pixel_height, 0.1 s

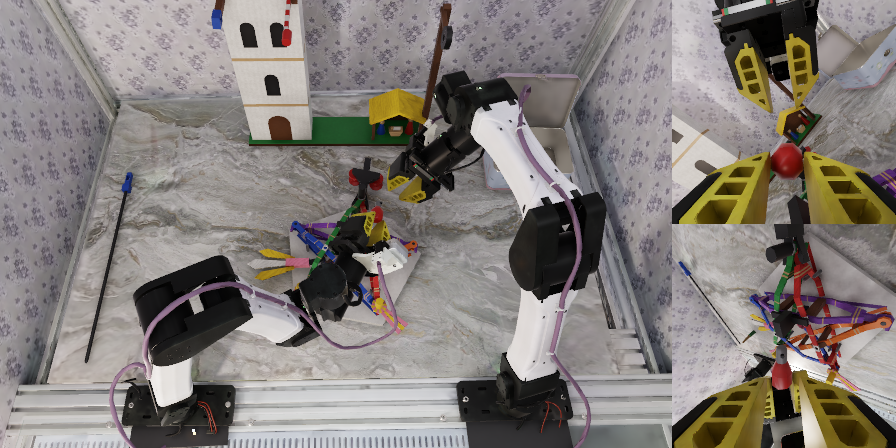R 100 754 489, -63 76 -16, 76 56 -33, 23. L 56 779 438, 46 -4 89, 64 71 -30, 23. Camera 953, -2 87 49, 100 2 0

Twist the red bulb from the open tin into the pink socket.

R398189198500500500501 L375221174500500500477
